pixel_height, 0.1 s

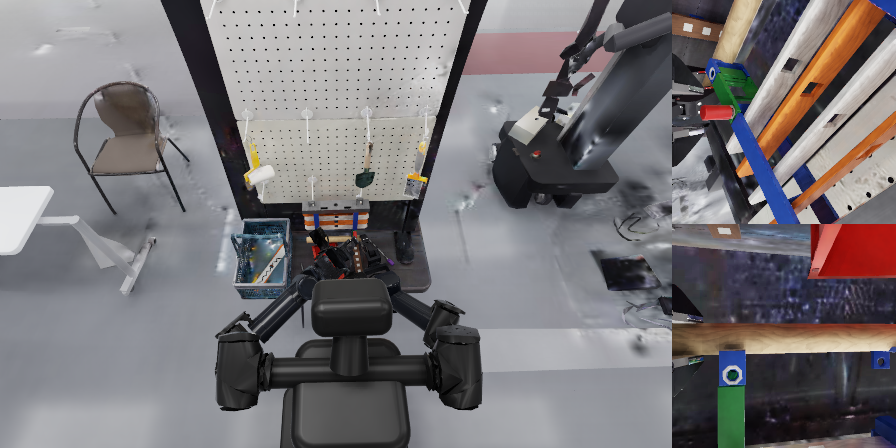R 101 1215 758, -31 1 95, 0 -100 1, 24. L 49 1120 689, 42 45 78, 71 -71 3, 25. Camera 1342, -1 82 57, 100 1 0

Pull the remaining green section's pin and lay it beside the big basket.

R364240127500500500476 L352239224500500500501
